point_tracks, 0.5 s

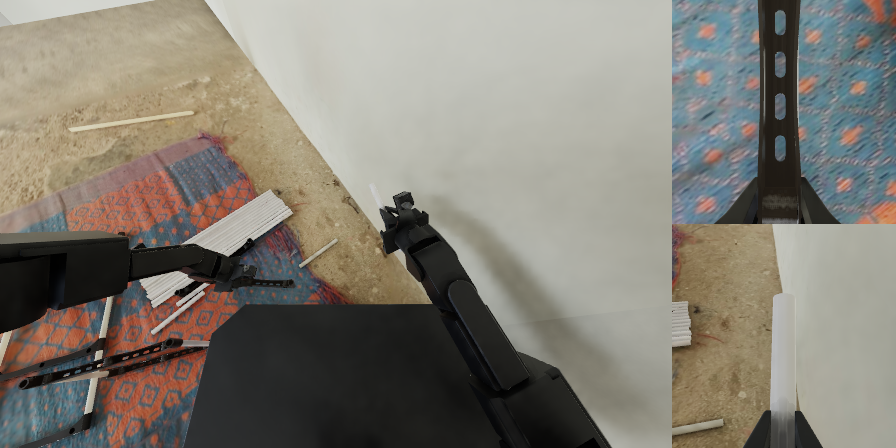R 117 -29 505, -32 -57 75, 91 -42 7, 11. L -281 187 690, 41 48 77, -5 86 -51, 19. Base. Camera 771, 0 -49 -87
0: (415.8, 244.6, 0.415)
1: (379.3, 214.7, 0.504)
2: (391.1, 209.1, 0.506)
10: (217.9, 270.2, 0.597)
11: (247.5, 288.0, 0.680)
12: (250.7, 275.9, 0.700)
base: (0.000, 0.000, 0.000)

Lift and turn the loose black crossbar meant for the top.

0: (415.8, 244.5, 0.415)
1: (381.4, 213.6, 0.505)
2: (389.0, 210.1, 0.506)
10: (211.6, 278.6, 0.583)
11: (245.2, 286.4, 0.680)
12: (244.6, 280.5, 0.690)
